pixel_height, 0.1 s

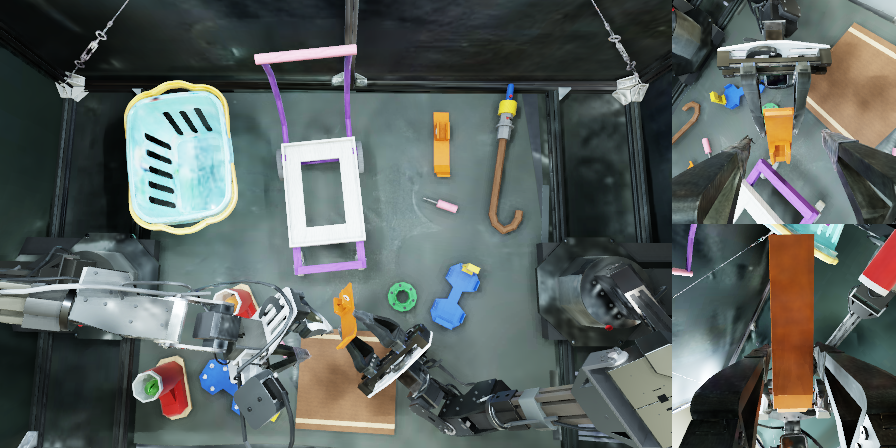R 15 703 -60, -74 -3 68, -61 47 -64, 31. L -39 618 -78, 73 65 -21, -61 46 -65, 50. Camera 866, -1 99 15, 100 1 0

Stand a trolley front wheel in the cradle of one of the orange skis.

R351324163500500500469 L324342236500501499499
